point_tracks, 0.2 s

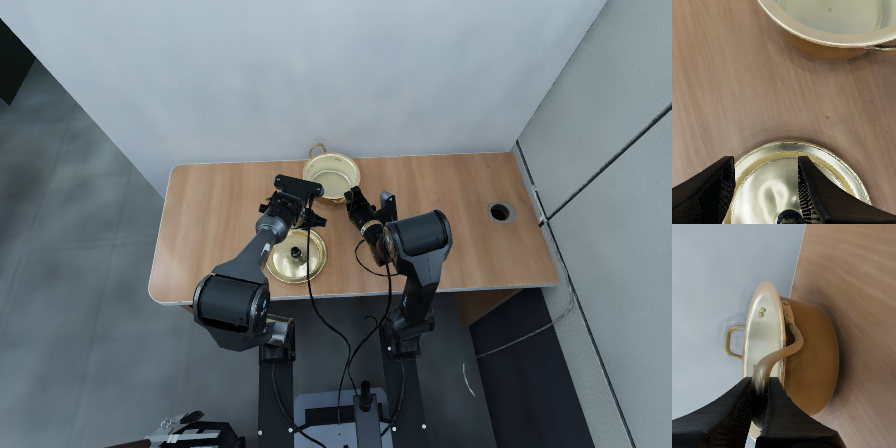R 39 -75 991, -35 -63 69, 18 68 71, 11. L -105 -15 948, -2 8 100, 98 22 0, 42. Camera 931, -1 -47 -88
0: (368.0, 224.3, 0.907)
1: (349.3, 192.5, 0.980)
2: (351.0, 200.7, 1.001)
10: (291.2, 213.1, 0.829)
11: (307.6, 220.8, 0.948)
12: (284.6, 215.7, 0.949)

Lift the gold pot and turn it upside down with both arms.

0: (365.3, 227.6, 0.904)
1: (349.3, 196.4, 0.982)
2: (350.3, 201.8, 0.996)
10: (303.4, 183.9, 0.844)
11: (309.7, 195.6, 0.965)
12: (291.1, 188.3, 0.959)
